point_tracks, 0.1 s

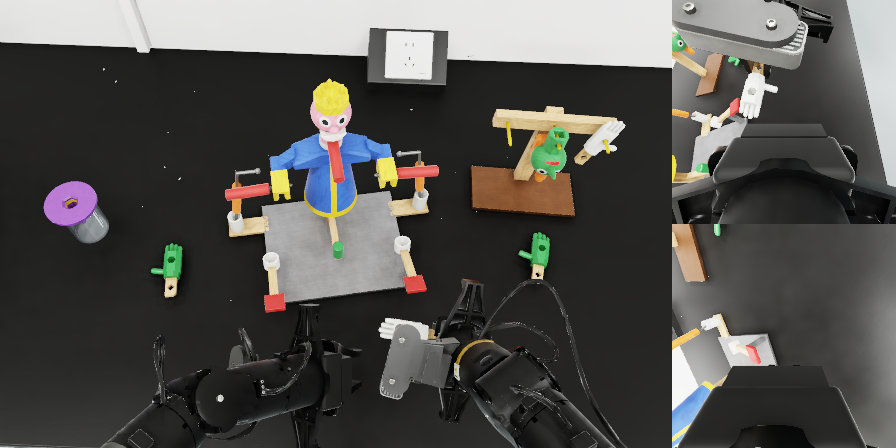R 134 143 730, -9 -8 99, -15 99 7, 16. L 16 176 698, 65 4 76, -2 100 -4, 31. Camera 824, 1 -49 -87
0: (471.9, 368.0, 0.611)
1: (443.8, 323.2, 0.729)
2: (439.1, 350.5, 0.731)
10: (277.3, 385.7, 0.607)
11: (349.1, 389.9, 0.697)
12: (349.8, 347.3, 0.699)

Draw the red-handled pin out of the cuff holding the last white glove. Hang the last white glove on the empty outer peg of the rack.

0: (479.3, 352.9, 0.610)
1: (445.8, 308.3, 0.726)
2: (440.9, 322.9, 0.729)
10: (257.6, 376.6, 0.604)
11: (326.6, 370.0, 0.702)
12: (325.8, 329.4, 0.699)
